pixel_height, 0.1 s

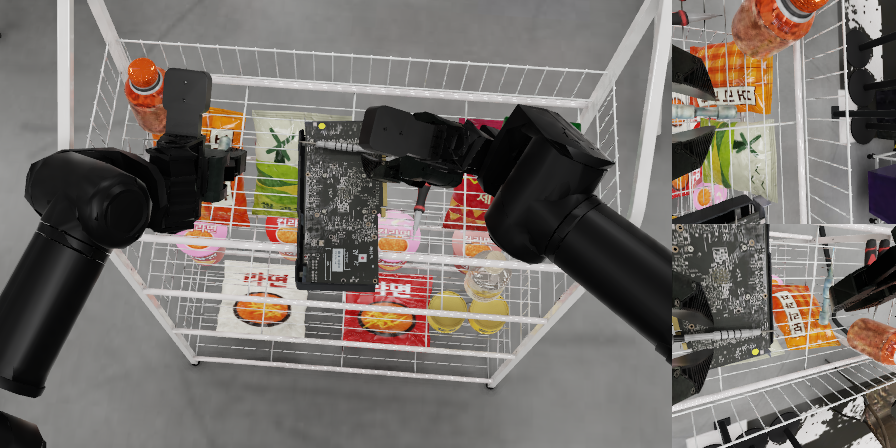R 46 1004 483, -49 77 41, 22 -34 91, 23. L -160 1040 492, 7 82 57, 99 0 -13, 24. Camera 1090, 0 94 35, 100 0 0

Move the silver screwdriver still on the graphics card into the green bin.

R370147084500500500501 L217152047500500500502
